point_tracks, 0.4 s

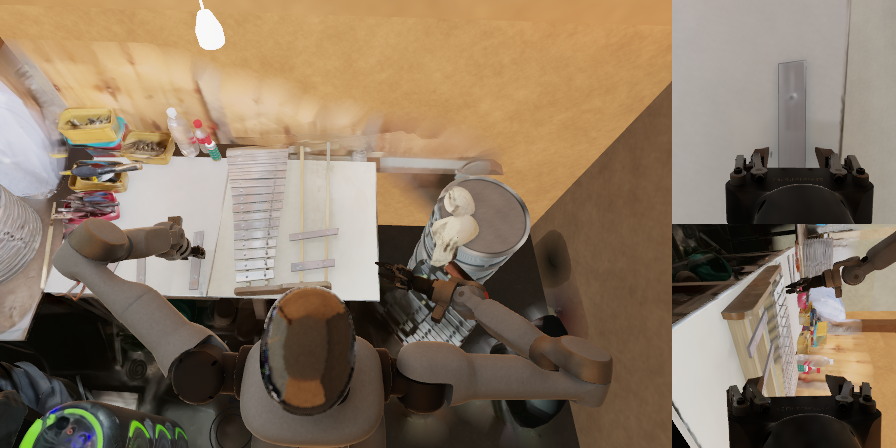R 138 145 1292, -86 -29 42, -21 -54 -81, 74. L -515 124 1474, -4 28 96, 100 -6 6, 57. Camera 1385, 2 -47 -88
0: (414.0, 282.4, 1.241)
1: (380.6, 275.7, 1.330)
2: (376.9, 262.5, 1.254)
10: (185.0, 250.9, 1.358)
11: (206.2, 257.2, 1.476)
12: (184.8, 258.6, 1.471)

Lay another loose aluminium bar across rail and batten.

0: (413.9, 282.4, 1.241)
1: (380.5, 275.7, 1.330)
2: (376.8, 262.3, 1.253)
10: (185.0, 250.8, 1.358)
11: (200.8, 257.4, 1.475)
12: (190.3, 258.1, 1.473)
